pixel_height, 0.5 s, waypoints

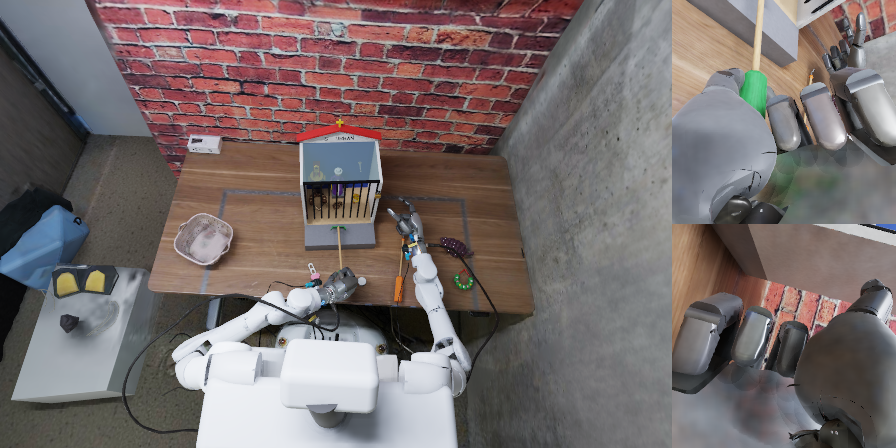R 248 1316 752, -77 -15 62, -49 -48 -73, 94, tips -33 -105 249, -34 -216 249, -3 -137 150, 18 -140 143, 34 -152 127. L 45 1350 492, -4 52 85, 100 0 5, 24, tips -44 149 236, -44 183 237, -19 146 142, 0 151 132, 19 159 122. Camera 1457, 2 89 46, 100 -2 0

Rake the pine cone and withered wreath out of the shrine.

L343272104498499500476i500500500
